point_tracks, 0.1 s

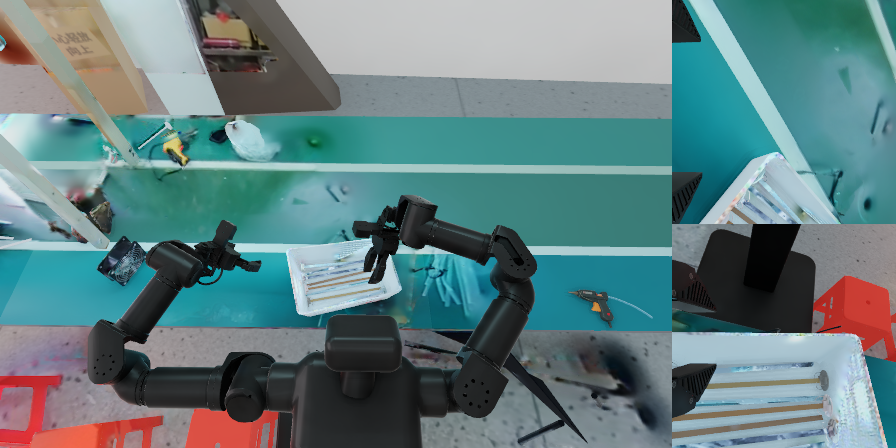R 114 172 1185, -26 80 54, -22 -59 77, 51. L -304 110 1241, 28 6 96, 84 47 -27, 108. Camera 1318, 0 -51 -86
0: (382.2, 248.0, 1.121)
1: (373.3, 283.2, 1.158)
2: (367.1, 268.2, 1.213)
10: (229.3, 256.4, 1.126)
11: (263.0, 264.8, 1.223)
12: (234.7, 246.6, 1.258)

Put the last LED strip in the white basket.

0: (382.7, 245.6, 1.108)
1: (375.6, 285.8, 1.130)
2: (365.6, 261.7, 1.216)
10: (229.2, 256.4, 1.126)
11: (263.0, 264.8, 1.223)
12: (234.7, 246.6, 1.258)
